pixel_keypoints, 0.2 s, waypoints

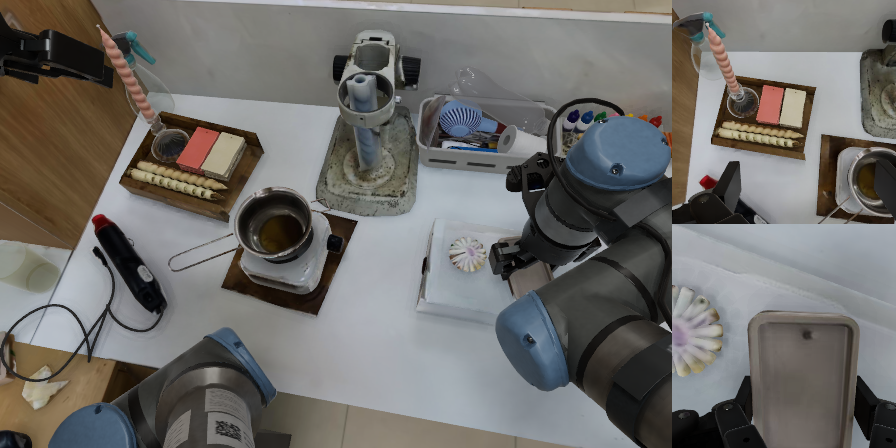R 293 70 685, 10 44 89, 99 -16 -3, 64. L -289 -162 493, 18 -3 98, 98 10 -18, 88. Camera 753, -9 -44 -89

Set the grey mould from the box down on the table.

R719470497677530497706524498
